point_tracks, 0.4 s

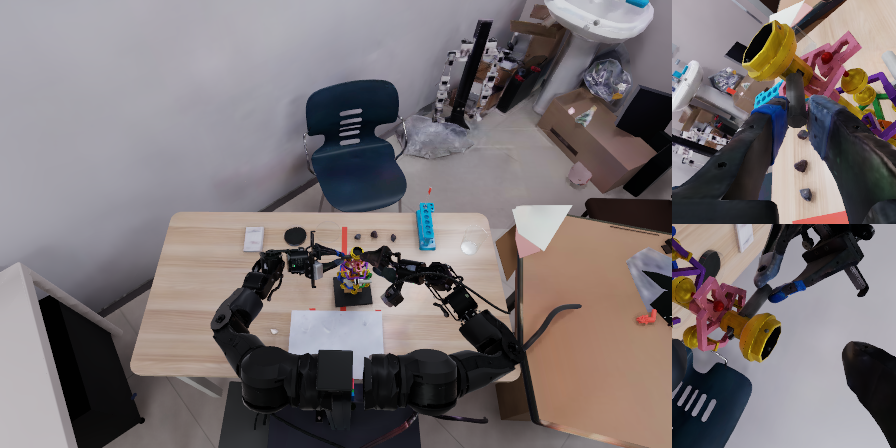R 87 106 1056, -83 -12 55, -45 -45 -77, 80. L 17 95 1106, 98 -6 21, 1 96 27, 10. Camera 1249, -2 -53 -85
0: (409.4, 271.4, 0.990)
1: (375.0, 269.7, 1.094)
2: (360.7, 256.0, 1.017)
10: (299.7, 261.1, 1.081)
11: (341.9, 262.6, 1.110)
12: (341.9, 252.5, 1.102)

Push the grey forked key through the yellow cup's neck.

0: (409.5, 271.4, 0.990)
1: (375.2, 269.9, 1.094)
2: (360.8, 256.0, 1.017)
10: (299.7, 261.1, 1.081)
11: (341.9, 264.8, 1.112)
12: (341.9, 250.2, 1.100)
